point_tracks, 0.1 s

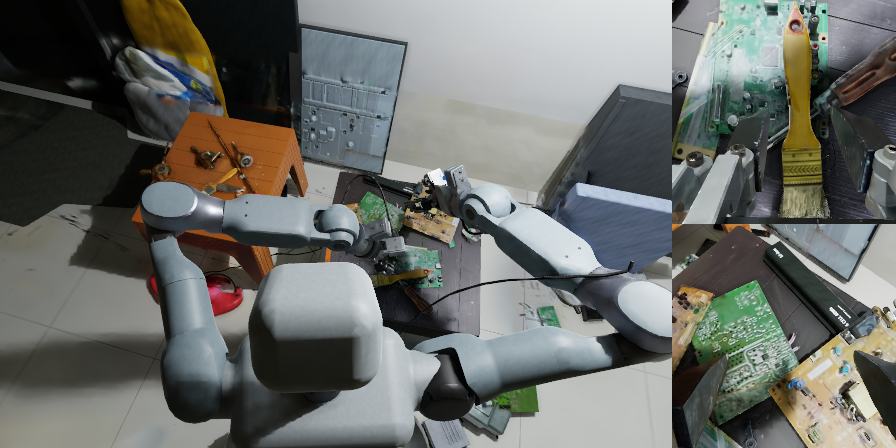R 231 -78 1147, -34 -12 93, 87 -43 26, 78. L 170 119 1103, 56 37 74, 8 86 -50, 38. Camera 1100, 1 -51 -86
0: (440.1, 200.0, 1.035)
1: (401.9, 204.2, 1.134)
2: (429.5, 190.3, 1.160)
10: (375.9, 252.8, 1.015)
11: (398.7, 276.3, 1.089)
12: (395.4, 257.1, 1.118)

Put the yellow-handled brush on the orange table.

0: (440.1, 200.0, 1.035)
1: (402.1, 204.1, 1.134)
2: (429.4, 190.4, 1.160)
10: (377.2, 253.6, 1.019)
11: (399.7, 276.8, 1.093)
12: (396.5, 258.1, 1.121)
